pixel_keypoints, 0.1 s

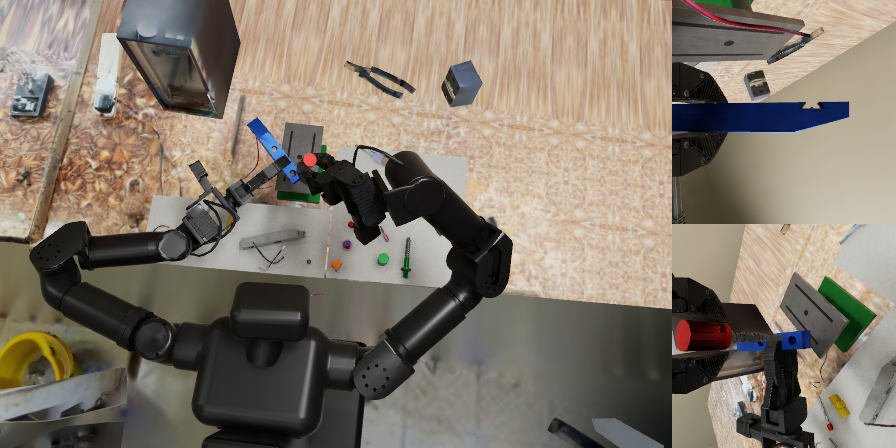R -60 -133 1159, -48 -37 79, -81 54 -24, 29. L -133 -156 1322, 78 -60 19, 21 -4 -98, 26. Camera 1445, 0 -28 -96

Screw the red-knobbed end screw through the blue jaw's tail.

R497437505474408501467415507 L410450500448407510448409491
